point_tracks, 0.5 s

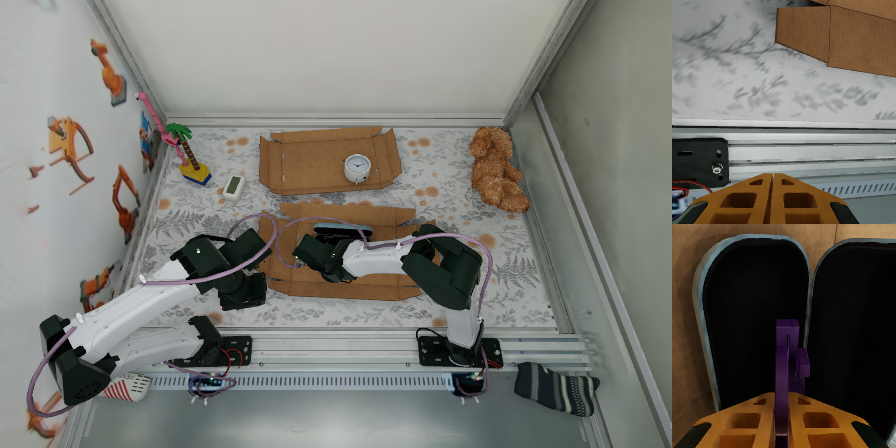R 7 58 1015, 8 -27 96, 2 -96 -27, 5. L -182 177 840, 19 48 86, 97 -20 -11, 0. Camera 946, 0 -50 -87
0: (335.3, 260.4, 0.900)
1: (338.5, 249.0, 1.019)
2: (338.8, 240.5, 1.012)
10: (233.9, 283.3, 0.738)
11: (260.7, 300.4, 0.839)
12: (252.4, 302.0, 0.842)

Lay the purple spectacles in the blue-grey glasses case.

0: (333.7, 258.2, 0.910)
1: (335.8, 246.2, 1.028)
2: (336.1, 239.4, 1.023)
10: (233.4, 282.1, 0.736)
11: (259.1, 299.0, 0.839)
12: (250.8, 300.5, 0.841)
